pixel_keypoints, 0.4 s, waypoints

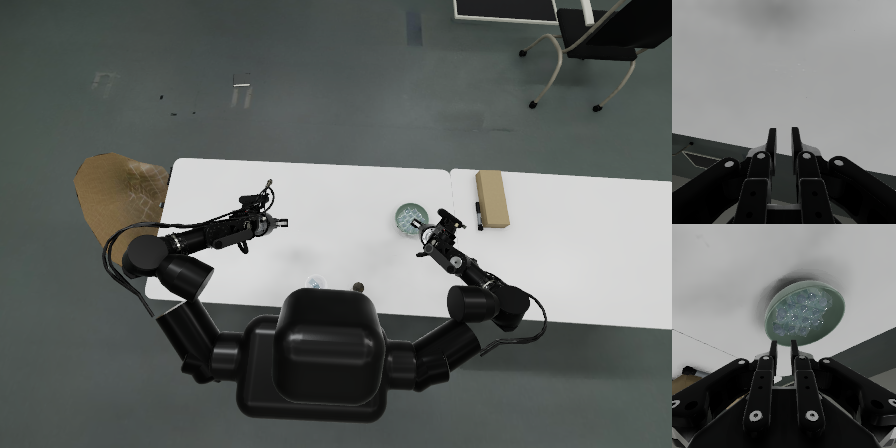R 324 13 1168, 10 -19 98, -81 -59 -3, 17. L -203 -4 1101, 20 -4 98, -98 2 20, 16. Camera 1212, 2 -34 -94

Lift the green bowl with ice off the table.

R596513539594509535589501536 L428500500438498499446498501
